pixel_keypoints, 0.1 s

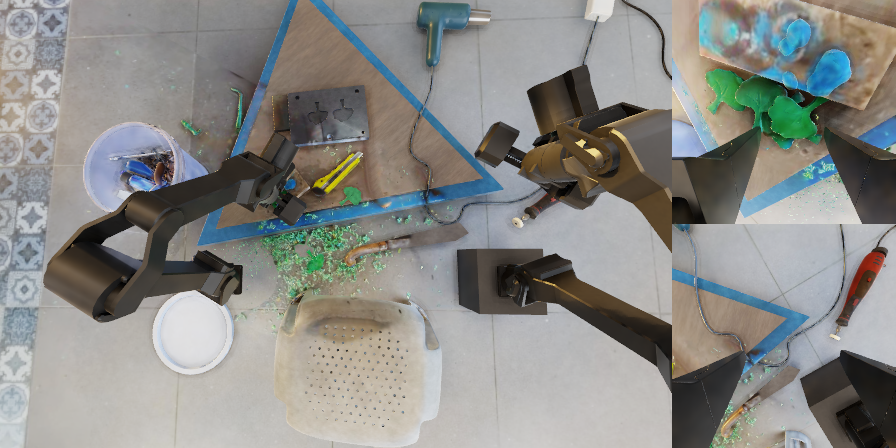R 333 -98 542, 18 -10 98, 86 49 -11, 86. L -164 -71 736, -11 -1 99, 81 58 10, 58. Camera 796, -5 -10 -99

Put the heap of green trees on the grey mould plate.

R717409500 L428451506446471504422446506
